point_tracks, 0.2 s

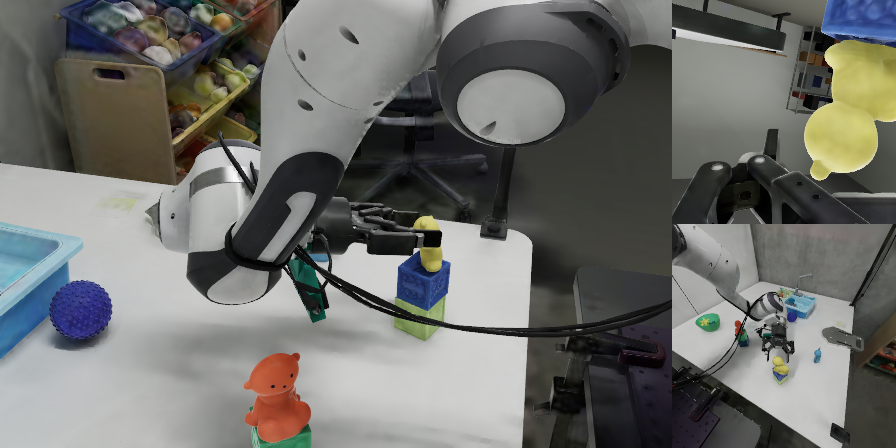R 122 7 928, 97 4 25, -23 -31 92, 79. Camera 644, 0 -86 -50
0: (341.0, 226.1, 0.898)
1: (441.5, 241.6, 0.882)
2: (415.2, 218.1, 0.974)

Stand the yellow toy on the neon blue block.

0: (325.4, 223.9, 0.888)
1: (427.0, 239.3, 0.872)
2: (401.6, 215.8, 0.964)
